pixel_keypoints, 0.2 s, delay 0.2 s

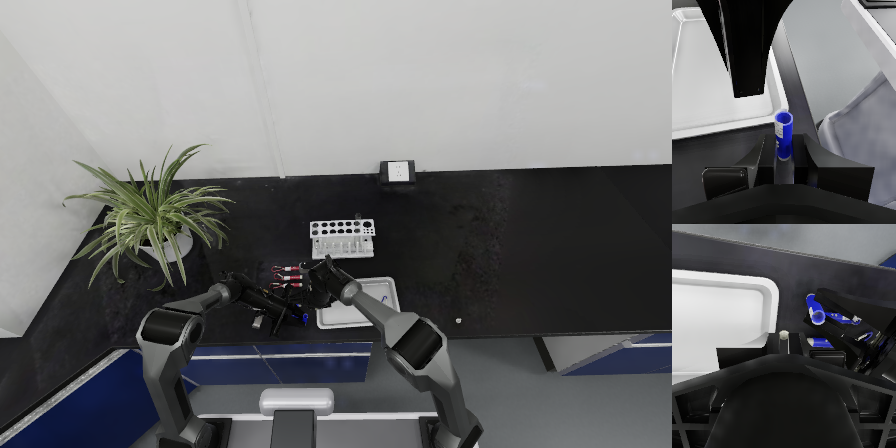R -58 237 878, -16 55 82, -97 5 -22, 7. L -104 286 902, 76 52 38, -16 73 -66, 12. Camera 921, -3 -63 -77

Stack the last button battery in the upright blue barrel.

R478602484476626482470628483 L432617500464647505466638496
